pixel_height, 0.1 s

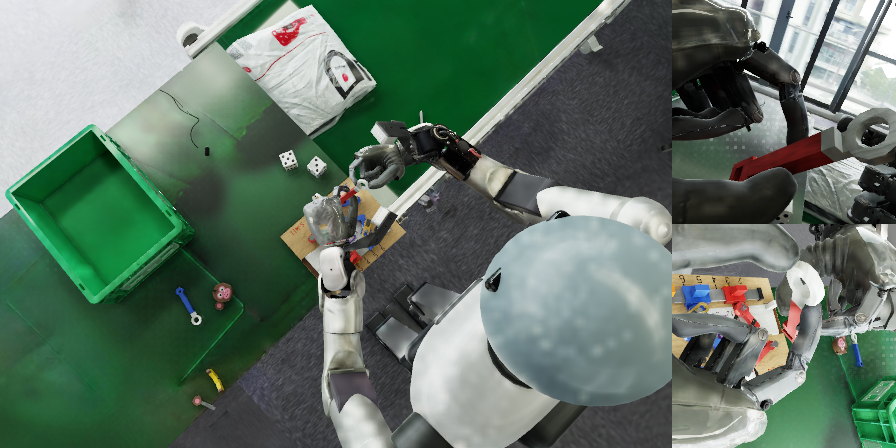R 57 962 271, -32 -15 -94, -92 26 27, 25, tips 91 101 104, 39 140 134, 15 103 70, -4 109 76, -20 105 68. L 25 997 256, 26 59 76, 51 59 -63, 12, tips 91 -112 95, 40 -132 129, 15 -102 70, -3 -112 70, -17 -107 70. Camera 1236, -1 98 18, 100 1 0

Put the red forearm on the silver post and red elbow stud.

R364183275500500500517t500499500i500500500 L350193239500500500488m500500500
